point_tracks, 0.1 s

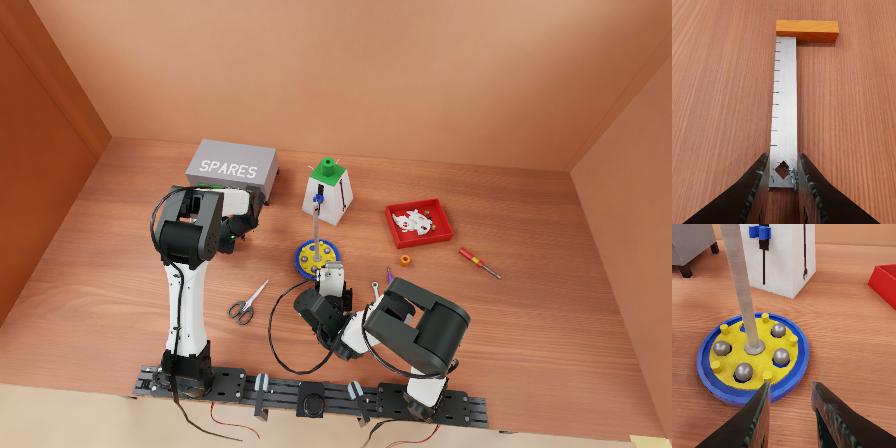R -14 136 932, 0 -53 85, 100 1 1, 27. L -363 57 1038, -75 37 56, 1 -83 56, 17. Camera 920, 2 -55 -83
0: (330.2, 311.8, 0.830)
1: (321.4, 277.2, 0.932)
2: (339.9, 277.4, 0.932)
10: (233.1, 229.1, 0.971)
11: (209.6, 238.6, 1.048)
12: (206.9, 250.0, 1.028)

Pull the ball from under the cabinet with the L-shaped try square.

0: (330.2, 311.7, 0.830)
1: (321.5, 277.1, 0.932)
2: (339.9, 277.3, 0.932)
10: (233.1, 229.2, 0.971)
11: (209.0, 241.0, 1.044)
12: (207.5, 247.7, 1.032)
